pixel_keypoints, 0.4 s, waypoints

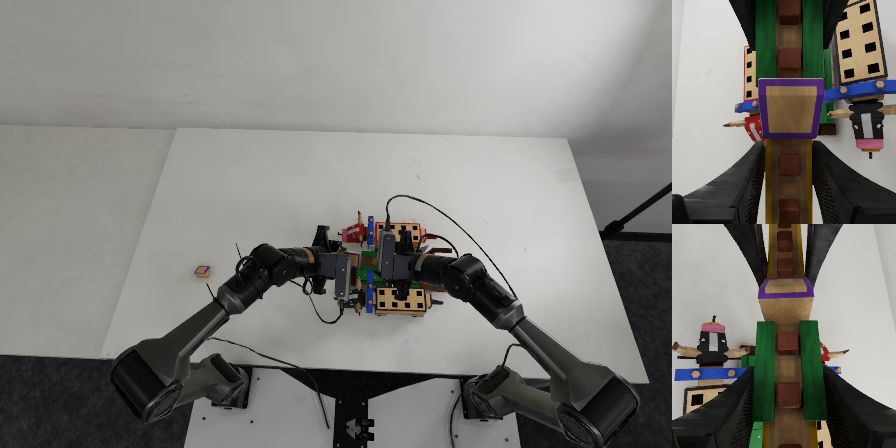R 100 83 818, -54 -3 84, 7 -100 1, 42. L 10 77 833, 55 2 83, -6 100 1, 31. Camera 996, -1 -48 -88

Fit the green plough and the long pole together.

R583565499544560500544547499 L473554498505555497506542497
